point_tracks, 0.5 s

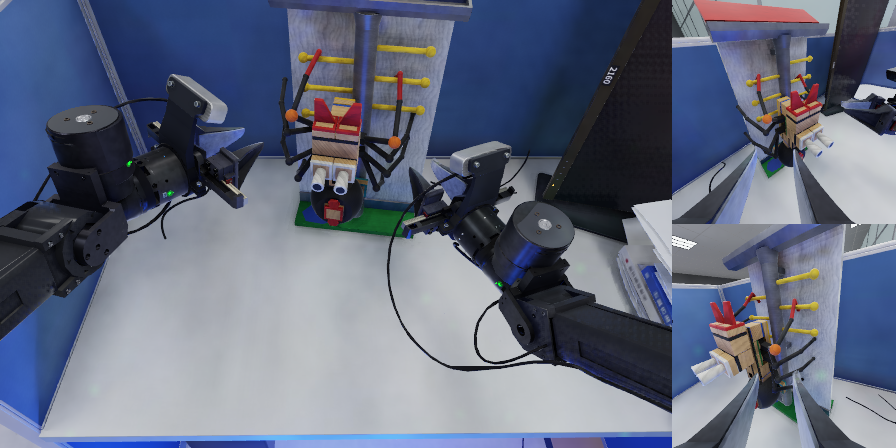R 122 -71 626, -47 -71 52, 87 -28 41, 35. L -113 -103 573, 67 -44 59, 72 57 -39, 36. Camera 703, 1 -65 -76
0: (481.8, 236.0, 0.564)
1: (409.3, 177.1, 0.614)
2: (441.3, 167.5, 0.637)
10: (159.5, 178.4, 0.502)
11: (260.7, 153.2, 0.562)
12: (231.9, 130.8, 0.584)

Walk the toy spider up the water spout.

0: (469.7, 235.2, 0.582)
1: (400.5, 173.9, 0.623)
2: (431.6, 164.3, 0.647)
10: (145.9, 190.7, 0.487)
11: (248.4, 163.4, 0.554)
12: (217.4, 144.0, 0.577)
